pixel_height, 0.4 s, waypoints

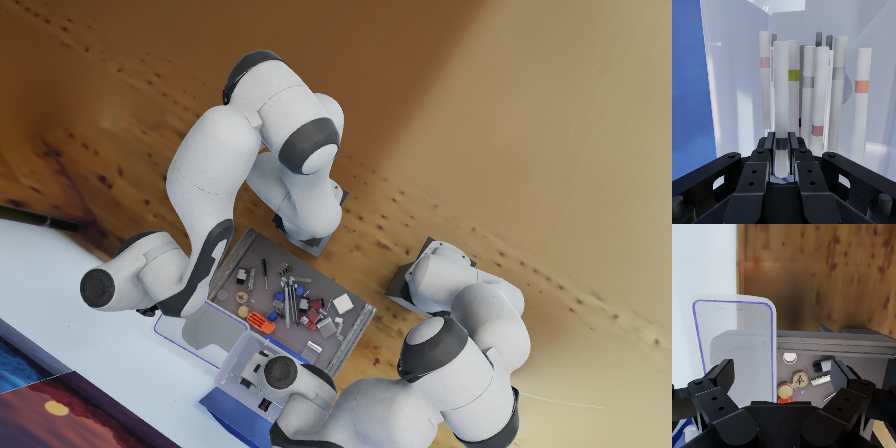R -420 1034 -3, 0 100 0, 50 0 87, 85. L -174 1174 -286, -18 93 -33, 47 38 80, 11. Camera 1259, 0 99 16, 100 0 0

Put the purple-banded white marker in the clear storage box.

R173288225501500500501 L270394069498497501489
